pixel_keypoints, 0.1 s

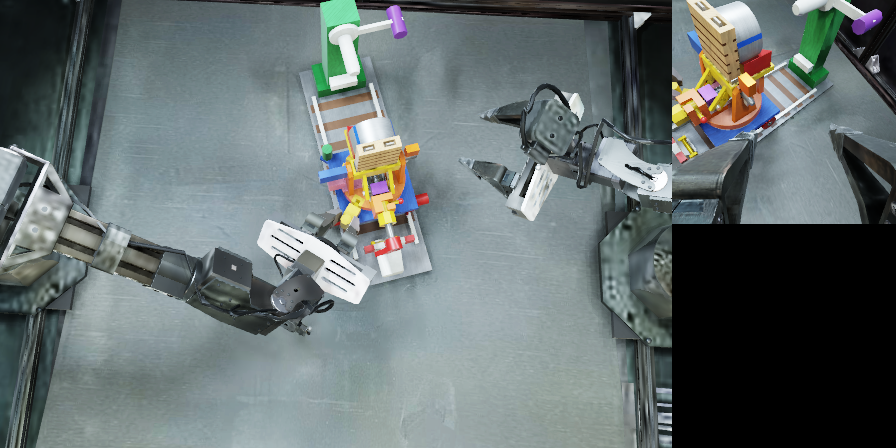R 177 -106 825, -76 -32 56, 44 -89 8, 54. L 13 -6 891, 38 -44 81, 86 50 -13, 13. Camera 948, 1 -25 -97

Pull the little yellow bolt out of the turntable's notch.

R730373498627386500650301498 L473550502518494502500479501
